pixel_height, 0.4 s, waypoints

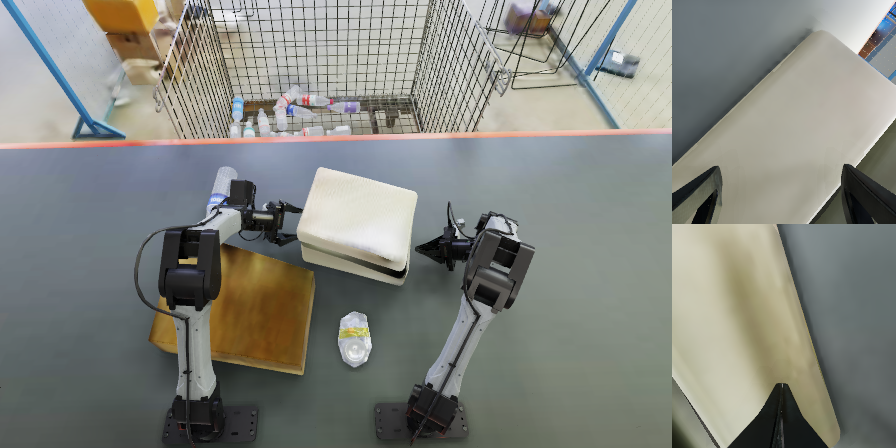R 236 882 524, -89 38 26, 27 89 -37, 0. L -98 865 593, 89 42 20, 18 -71 68, 71. Camera 930, 0 82 57, 100 0 0

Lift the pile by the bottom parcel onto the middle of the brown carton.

R414252040503499497500 L303227055499499501501
